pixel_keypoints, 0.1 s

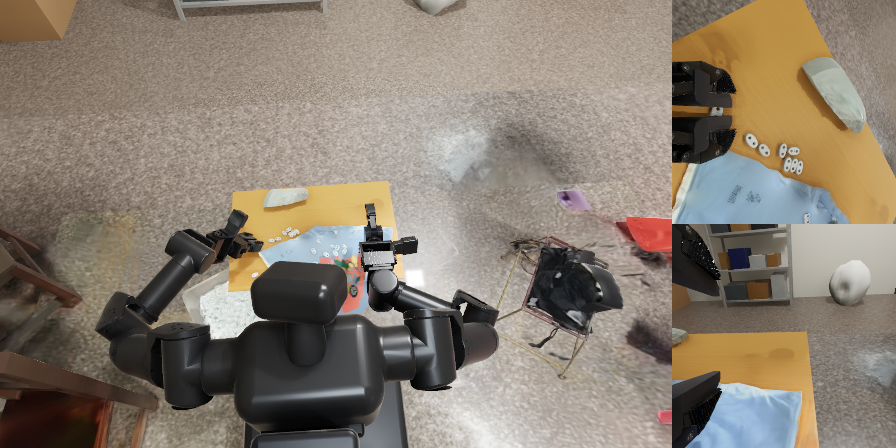R 107 -27 1388, -5 -54 84, 4 84 54, 82. L -284 60 1453, 36 -5 93, 81 51 -28, 10. Camera 1318, -1 -48 -88

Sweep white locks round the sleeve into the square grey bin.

R538519497534469496534508497 L396546488416540492412536490
